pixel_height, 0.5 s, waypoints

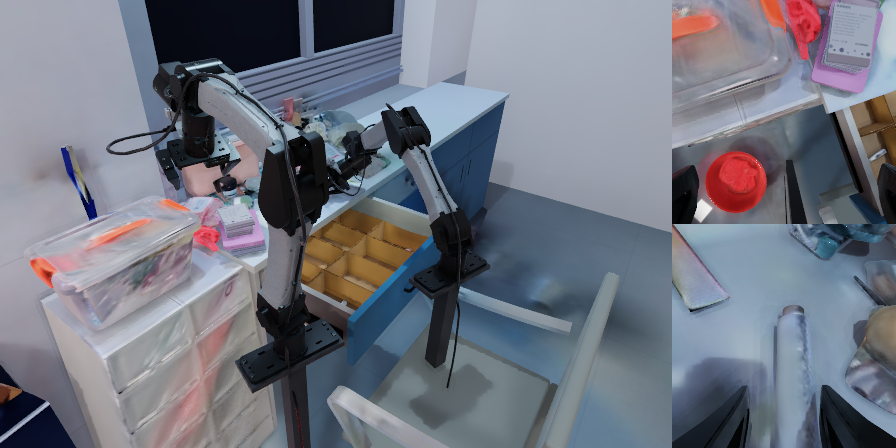R -53 682 1293, -80 59 -9, -31 -28 91, 41. L -282 394 803, -24 89 38, 82 -2 57, 98. Camera 702, 0 54 84, 100 0 0

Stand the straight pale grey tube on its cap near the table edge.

R318191011501501500499
